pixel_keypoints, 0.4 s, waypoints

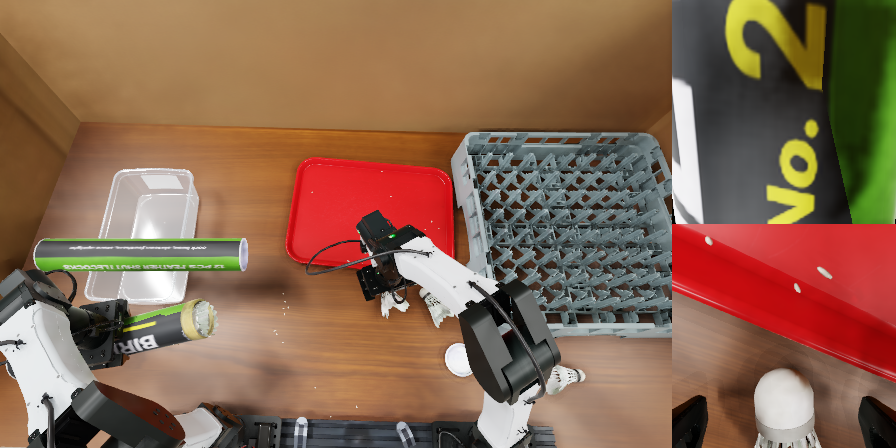R 111 144 889, 0 42 91, 94 -30 14, 74. L -402 218 725, 6 41 91, -16 -90 41, 68. Camera 891, 1 -41 -91

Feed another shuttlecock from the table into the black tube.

R567590413536607433572588433 L248656500290653489289690512
